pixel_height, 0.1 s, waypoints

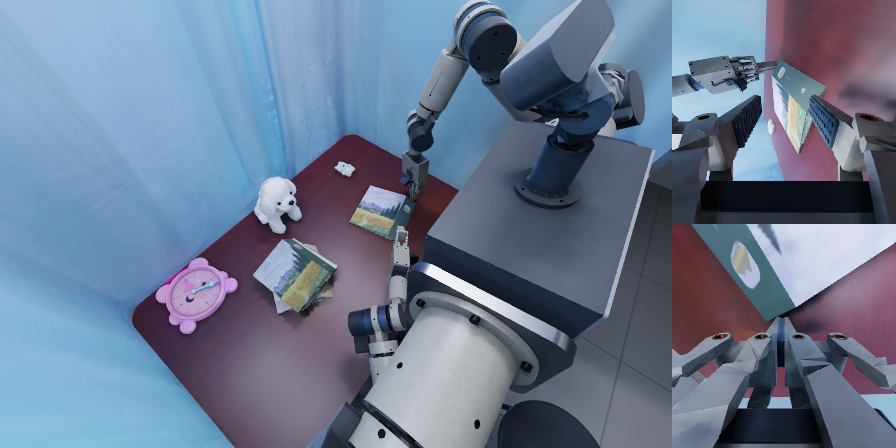R 283 801 657, 18 98 -8, -47 16 87, 0. L 194 746 452, 19 40 89, -9 91 -40, 50. Camera 821, 0 83 56, 100 0 0

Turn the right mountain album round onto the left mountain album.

R414195023500500500513 L399237073500500500501
